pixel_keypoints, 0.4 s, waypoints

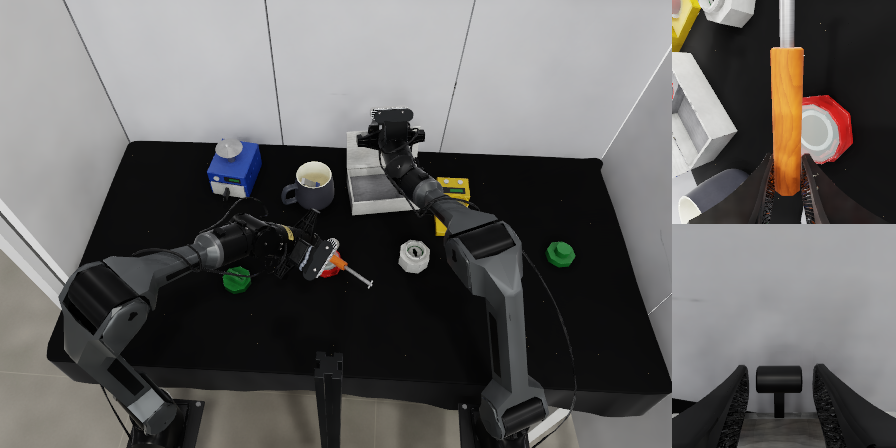R 109 -229 1141, -11 -63 77, 99 -9 6, 39. L -38 49 1024, 46 14 88, -49 87 12, 15. Camera 961, 0 -58 -81

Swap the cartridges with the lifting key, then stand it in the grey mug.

R563405472536361474566358474 L454545482488544481494534478
